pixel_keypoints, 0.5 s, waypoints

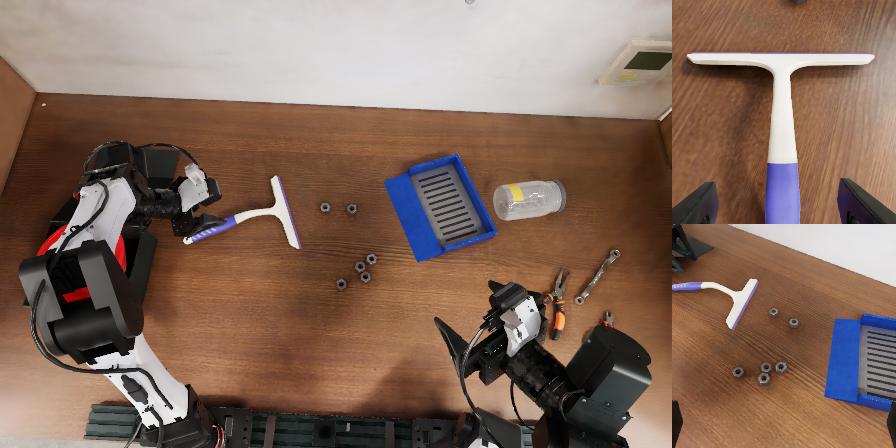R 189 119 603, -47 -53 71, 85 -49 20, 95. L -246 -28 878, 67 6 74, 32 87 -37, 56. Camera 901, 1 -38 -92

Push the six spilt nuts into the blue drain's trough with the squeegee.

R699721500600656500662593500 L357486577409513571402472567
